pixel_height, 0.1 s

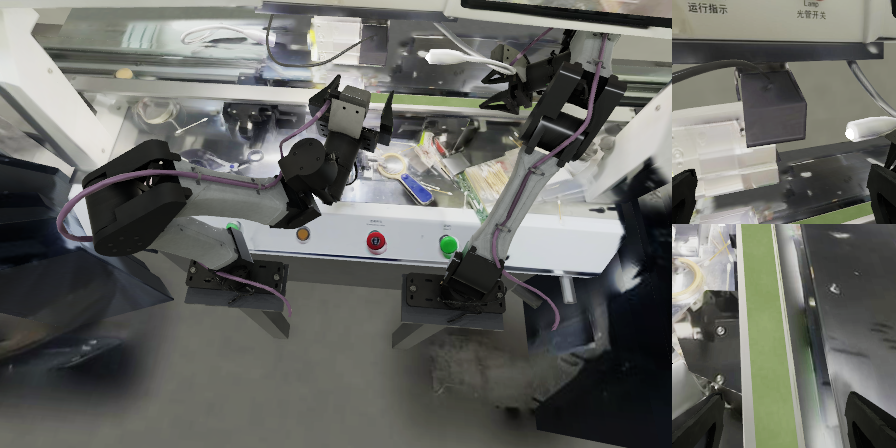R 342 682 618, -71 68 21, 19 -10 98, 62. L 46 507 464, 35 -23 91, 93 1 -36, 90. Camera 826, 0 92 40, 100 0 0

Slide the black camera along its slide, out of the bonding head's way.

R487094142499500500501 L363091319
